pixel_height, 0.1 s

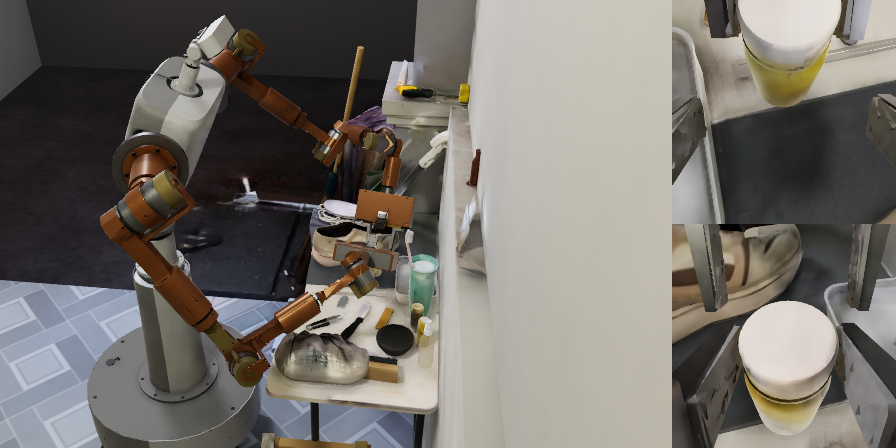R 107 1171 1567, 26 53 80, 95 0 -31, 32. L 120 1175 1608, -16 84 -51, -95 0 30, 57. Camera 1300, 0 56 83, 100 0 0

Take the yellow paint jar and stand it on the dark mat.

R375254129500500500468 L379247125500500500499
